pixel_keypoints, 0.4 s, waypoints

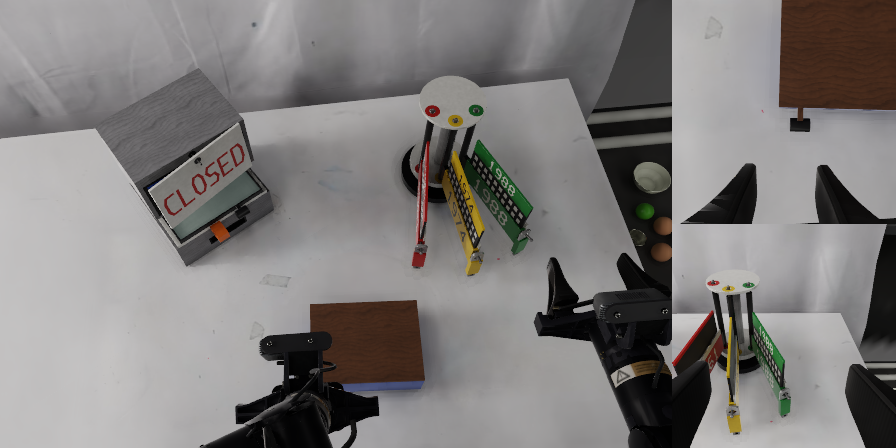R 299 53 684, -6 -73 68, 100 -7 2, 77. L -32 224 742, 2 15 99, 100 -6 -2, 33. Camera 944, -2 -47 -88

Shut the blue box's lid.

done
